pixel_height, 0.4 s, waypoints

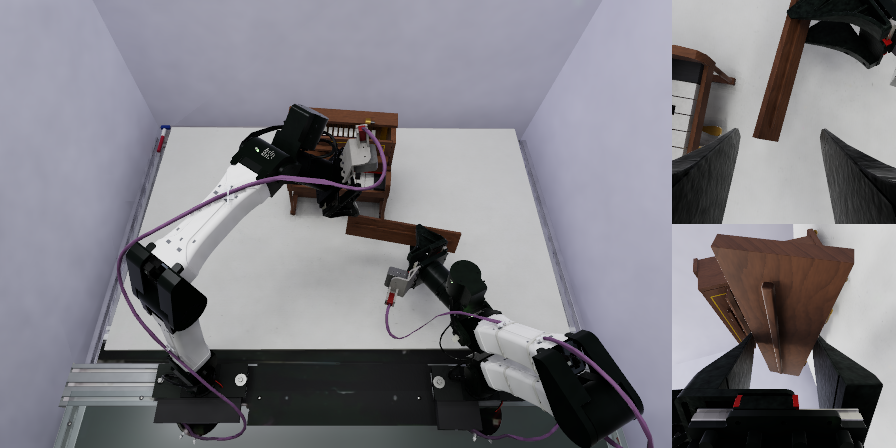R 196 826 453, -55 16 82, -8 97 -25, 57. L 47 684 467, 82 57 8, 8 3 -100, 58. Camera 971, 1 86 51, 100 -1 0

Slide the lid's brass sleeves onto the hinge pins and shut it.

R407226192519489497459 L355198288500500500499
